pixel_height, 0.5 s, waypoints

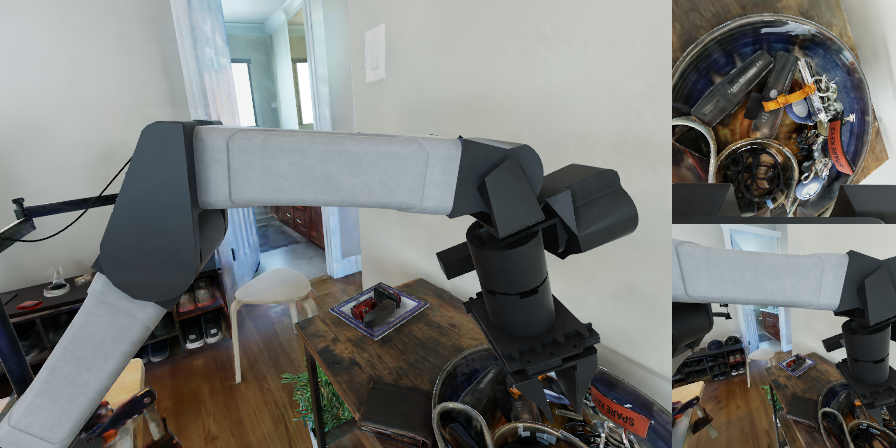R 199 288 248, 34 93 16, 94 -34 -1, 24. Camera 410, -2 31 95, 100 8 0

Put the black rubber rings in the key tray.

R567437093498502501501
